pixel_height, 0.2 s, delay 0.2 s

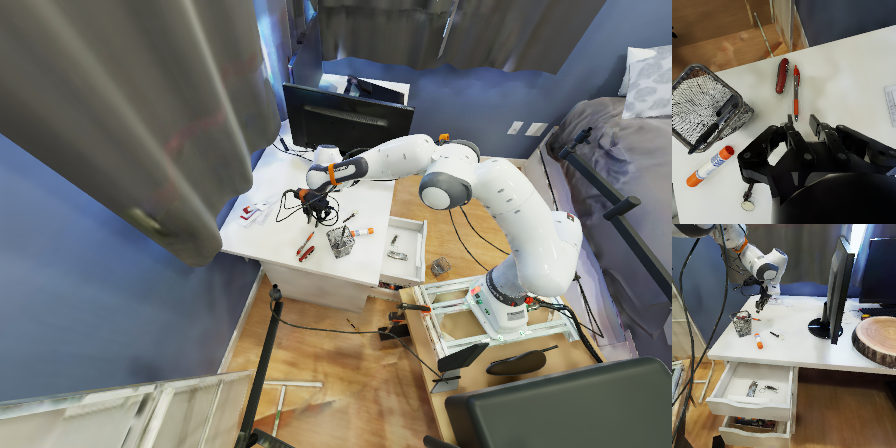R -99 968 641, -20 91 -37, -87 0 48, 36. Camera 1046, 0 84 55, 100 0 0

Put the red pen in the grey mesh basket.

R310231042500501500499
